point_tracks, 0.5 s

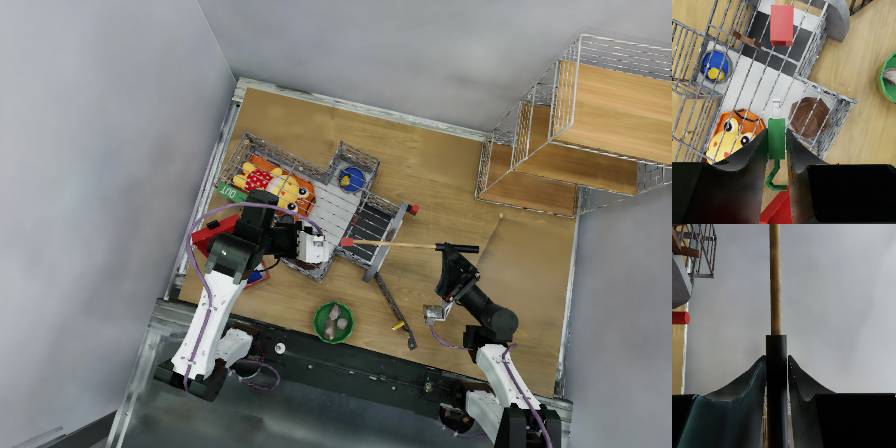R 262 62 886, -70 -72 1, -1 -1 -100, 18. L -69 34 875, 71 1 71, -4 100 3, 14. Camera 1117, 0 -19 -98
0: (482.3, 286.8, 0.884)
1: (444.4, 249.9, 0.905)
2: (449.0, 250.9, 0.867)
10: (263.1, 239.6, 0.790)
11: (306.1, 245.8, 0.875)
12: (306.6, 231.1, 0.874)

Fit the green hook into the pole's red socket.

0: (482.2, 286.8, 0.884)
1: (445.4, 250.2, 0.896)
2: (447.9, 250.6, 0.876)
10: (274.0, 240.2, 0.794)
11: (317.1, 245.4, 0.876)
12: (317.6, 236.9, 0.876)
